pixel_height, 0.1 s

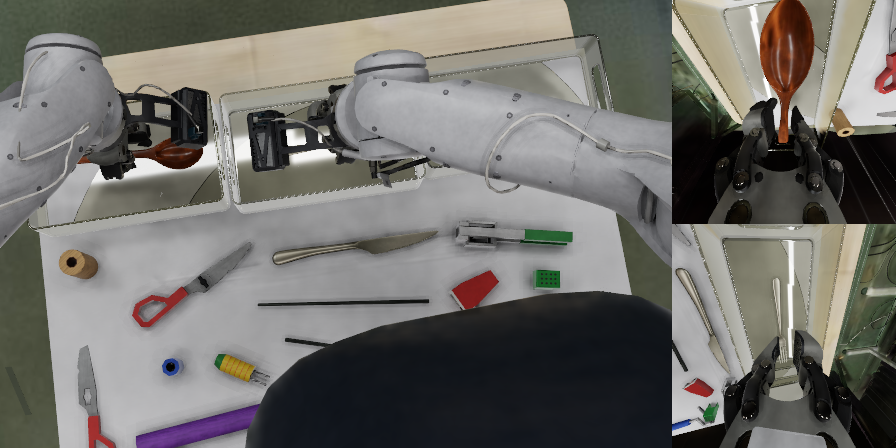R -10 1009 285, -28 94 17, -11 -21 97, 18. L -269 1018 254, 1 100 0, 6 0 -100, 18. Camera 1117, 0 99 16, 100 0 0

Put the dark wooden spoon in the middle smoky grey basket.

R328129108500500500499 L124151105501501501482
